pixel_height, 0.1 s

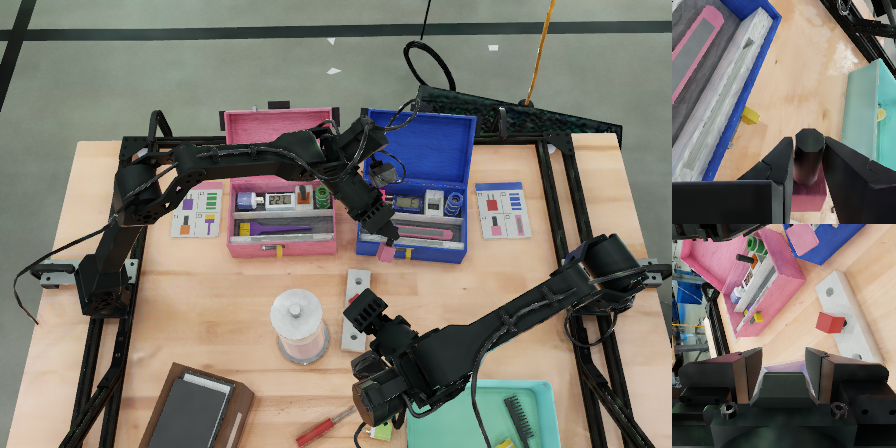R 39 868 243, -44 60 67, 55 77 -33, 36. L 88 895 393, 65 61 -44, 21 -71 -67, 13. Camera 1033, -1 91 42, 100 1 0

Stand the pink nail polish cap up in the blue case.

R367310165500500500501 L416208142543509474487
